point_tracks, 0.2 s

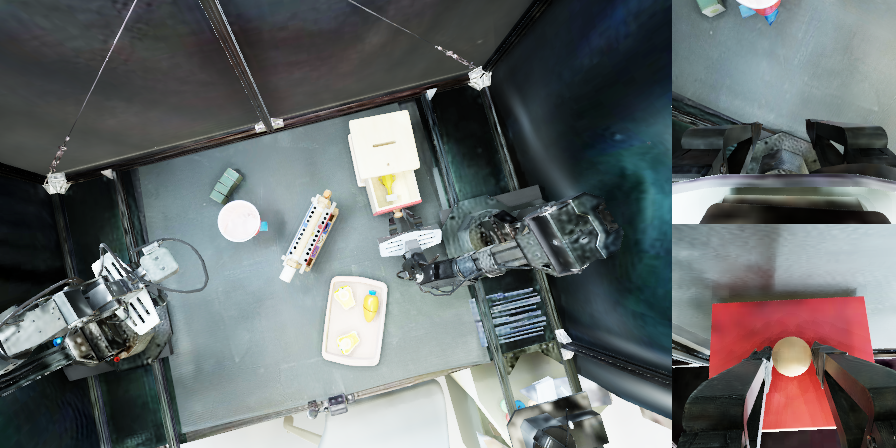R 160 -24 956, -16 -62 77, -97 22 -2, 23. L -361 126 740, 8 3 100, 61 79 -7, 39. Camera 1002, 0 -9 -100
0: (413.1, 245.8, 0.864)
1: (406.2, 212.9, 0.957)
2: (390.1, 216.6, 0.956)
10: (114.9, 297.6, 0.620)
11: (163.9, 299.3, 0.738)
12: (146.8, 275.5, 0.742)

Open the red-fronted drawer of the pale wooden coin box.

0: (414.5, 248.7, 0.866)
1: (403.7, 216.5, 0.958)
2: (396.2, 218.2, 0.958)
10: (114.9, 297.7, 0.620)
11: (163.9, 299.4, 0.738)
12: (146.7, 275.4, 0.742)
